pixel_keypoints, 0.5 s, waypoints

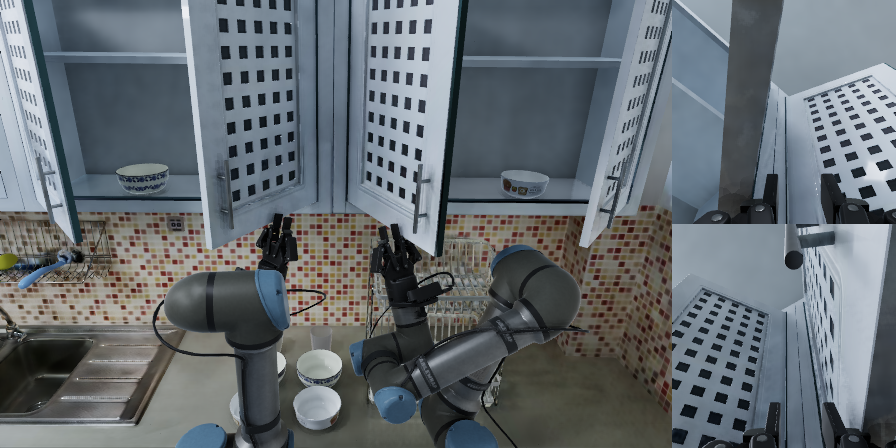R 123 14 1067, -22 -98 0, 85 -19 49, 31. L -131 -10 1138, 22 -96 -15, 72 26 -64, 31. Camera 1057, 0 -93 -37

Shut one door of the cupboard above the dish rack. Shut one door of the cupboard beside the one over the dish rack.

R572581509553508515574503510 L427561503442495510430489503
